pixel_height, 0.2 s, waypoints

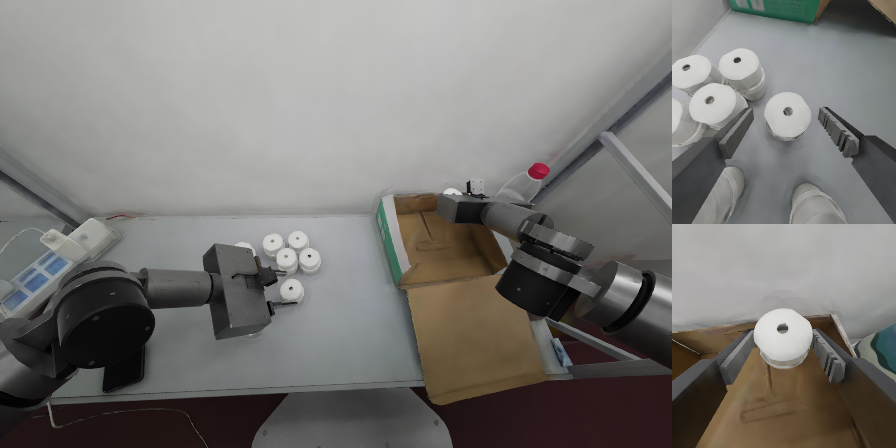R 298 465 374, 1 66 75, 100 1 -2, 46. L -83 511 168, 62 74 26, 39 -1 -92, 60. Camera 584, 3 84 54, 100 -4 0

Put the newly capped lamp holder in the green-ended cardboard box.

R447206085501500500489 L287289065499500500501
